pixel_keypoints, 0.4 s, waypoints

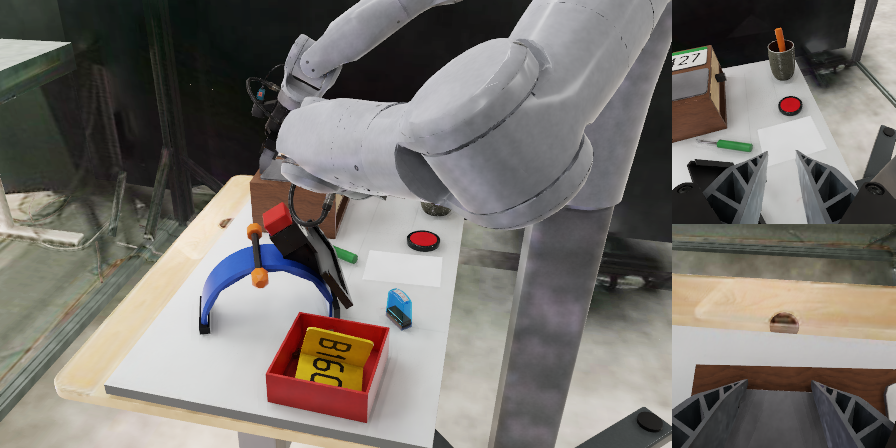R -150 -126 1337, -43 75 51, 18 -48 86, 45. L 59 -48 969, 29 16 94, 90 29 -33, 20. Camera 680, 0 -87 -49

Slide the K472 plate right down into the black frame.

R458341497438426496446406500 L515427504551454503524445504
